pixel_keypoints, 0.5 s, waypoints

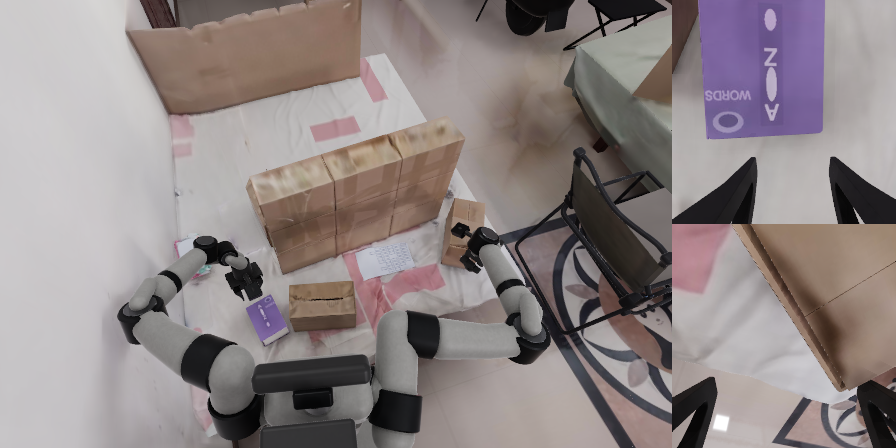R 459 113 1209, 11 45 89, 71 -66 25, 90. L -274 224 1188, 8 80 59, -86 36 -37, 45. Camera 1228, -2 -54 -84

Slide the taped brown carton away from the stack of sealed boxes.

R629536505613574504629541506 L406563500404612499425597501
